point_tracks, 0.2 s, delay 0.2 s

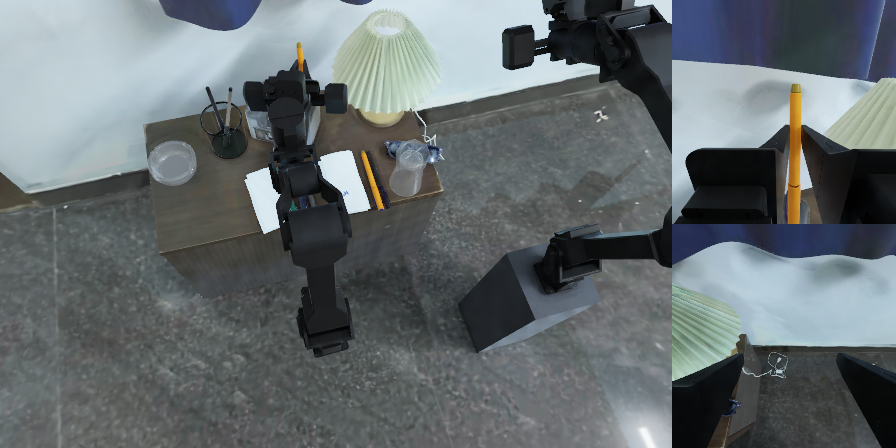R 342 -324 821, -19 -43 88, 97 -24 9, 86. L -67 -297 898, 7 -93 36, 100 5 -8, 9. Camera 900, 1 -41 -91
0: (579.9, 42.0, 0.715)
1: (506.6, 41.9, 0.816)
2: (563.6, 29.5, 0.826)
10: (293.8, 120.6, 0.855)
11: (308.2, 66.4, 0.897)
12: (292.9, 66.1, 0.899)

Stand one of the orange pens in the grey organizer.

0: (579.9, 42.1, 0.715)
1: (506.6, 41.9, 0.816)
2: (563.7, 29.5, 0.826)
10: (294.8, 128.5, 0.879)
11: (307.9, 75.3, 0.921)
12: (294.3, 75.1, 0.923)
